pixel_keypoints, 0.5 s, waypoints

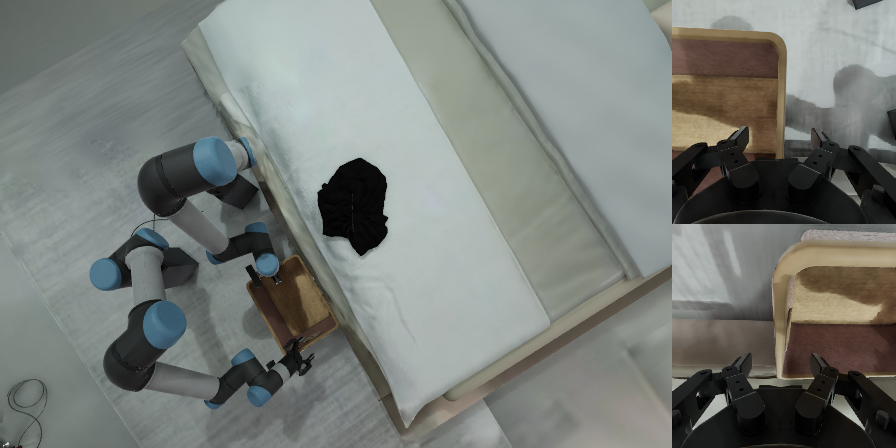R -123 523 1279, 53 -27 81, -53 -85 7, 72. L -283 194 1305, -17 19 97, -53 -84 7, 77. Camera 1587, -1 -8 -100

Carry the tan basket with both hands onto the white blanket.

R461699533483686531474662531 L435565532430555528441580529
